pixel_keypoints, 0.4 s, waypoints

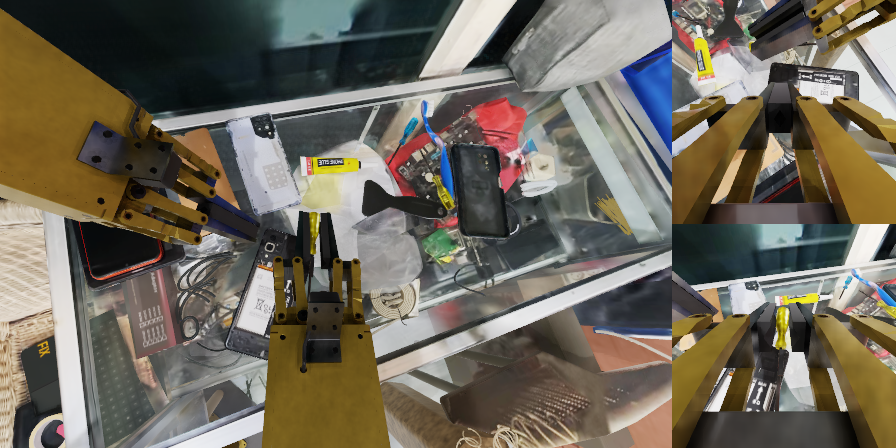R -25 3 357, -8 -71 70, 99 5 16, 13. L -101 5 330, 41 34 84, -15 94 -31, 0. Camera 414, 18 -27 -94

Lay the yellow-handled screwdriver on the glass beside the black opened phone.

R521589617500469591514470586 L299428500
